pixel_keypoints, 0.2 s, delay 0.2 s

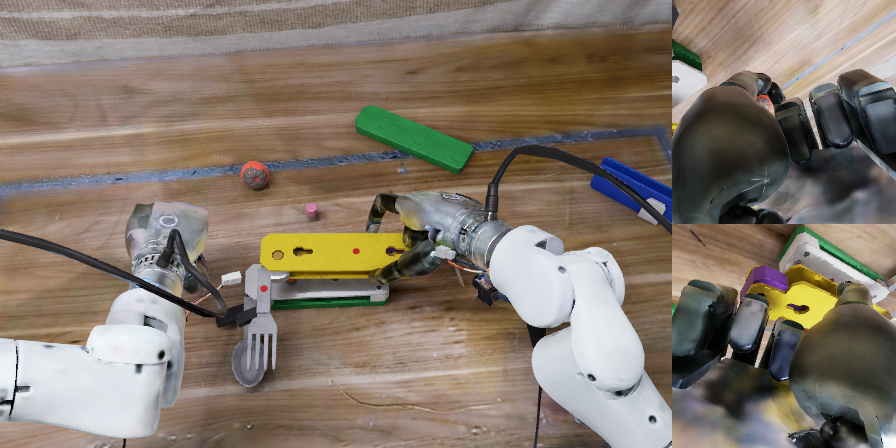R 53 38 924, -51 48 72, -1 83 -56, 52, tips -15 -129 247, -14 -193 248, 5 -144 145, 30 -140 147, 46 -147 132. L -176 33 951, -10 27 96, -27 -94 23, 0, tips -39 160 225, -40 168 225, -22 150 141, 1 149 140, 15 160 128. Camera 881, 0 -57 -82

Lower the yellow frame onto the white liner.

R590479522533537505534564532i500500500l500500500 L356503500362529500366551500t500500500
